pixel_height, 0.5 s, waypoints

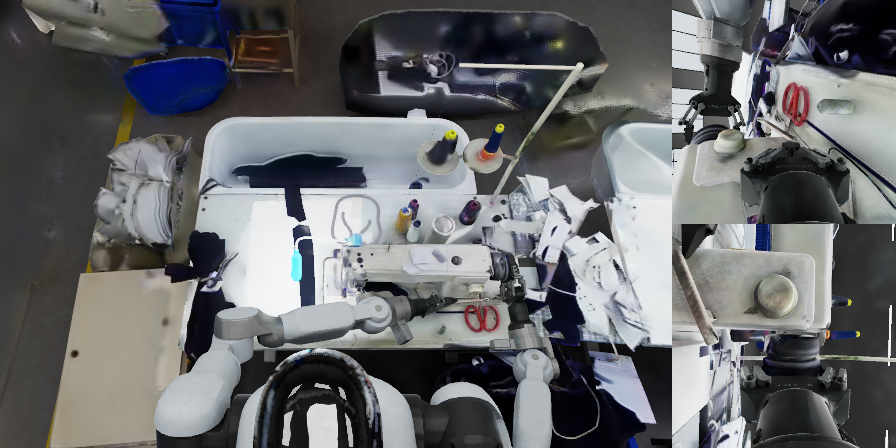R 457 1255 418, -11 -5 99, -1 -100 -5, 76. L 333 1364 330, 86 45 23, -41 89 -20, 0. Camera 1416, -1 92 39, 100 1 0

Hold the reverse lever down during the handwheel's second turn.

R506261161530500501496 L454302046499500501500
